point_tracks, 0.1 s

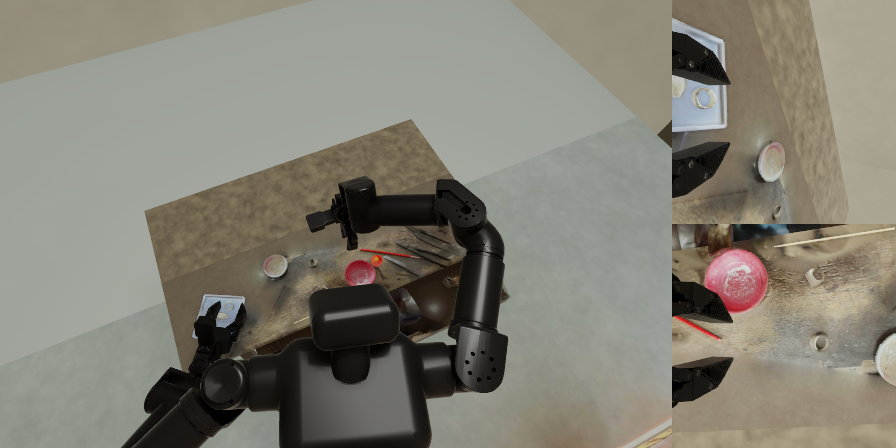R 41 56 1296, 1 49 87, -31 -83 46, 39. L -323 252 1229, 8 -53 84, 100 9 -4, 65. Camera 1254, -1 -49 -87
0: (349.4, 223.2, 1.192)
1: (351.5, 249.1, 1.283)
2: (345.6, 233.6, 1.310)
10: (218.1, 335.7, 1.128)
11: (244.5, 307.2, 1.228)
12: (217.4, 304.5, 1.231)

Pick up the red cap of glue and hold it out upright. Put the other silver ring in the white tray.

0: (352.8, 225.3, 1.195)
1: (355.3, 251.1, 1.286)
2: (348.3, 235.6, 1.314)
10: (225.6, 331.4, 1.127)
11: (253.3, 304.8, 1.227)
12: (226.6, 300.5, 1.232)
